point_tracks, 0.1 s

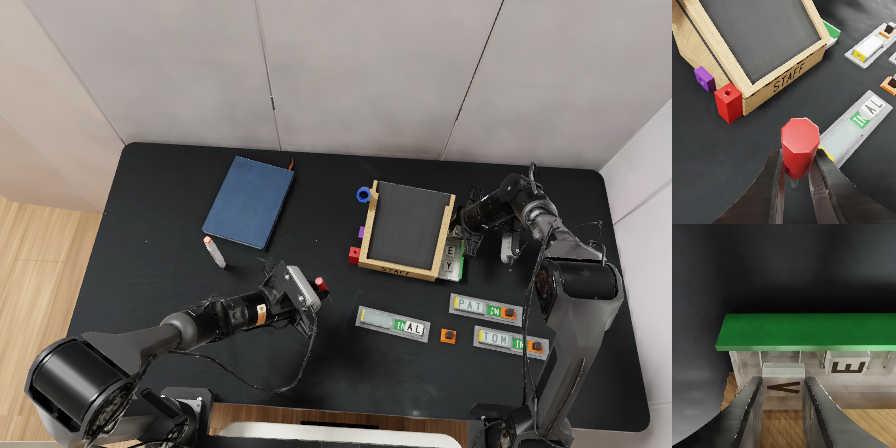R 265 18 1063, -35 33 88, -22 88 -42, 21. L -32 127 898, 75 -12 65, 54 69 -49, 14. Camera 1012, 1 -41 -91
0: (487.1, 213.3, 0.957)
1: (454.7, 224.0, 1.071)
2: (452.6, 240.2, 1.054)
10: (266.2, 305.4, 0.820)
11: (324.0, 297.4, 0.890)
12: (314.8, 284.1, 0.907)

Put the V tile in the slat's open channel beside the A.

0: (493.7, 216.2, 0.926)
1: (459.8, 227.3, 1.039)
2: (458.1, 241.8, 1.025)
10: (266.2, 305.4, 0.820)
11: (322.1, 294.6, 0.893)
12: (316.6, 286.7, 0.903)
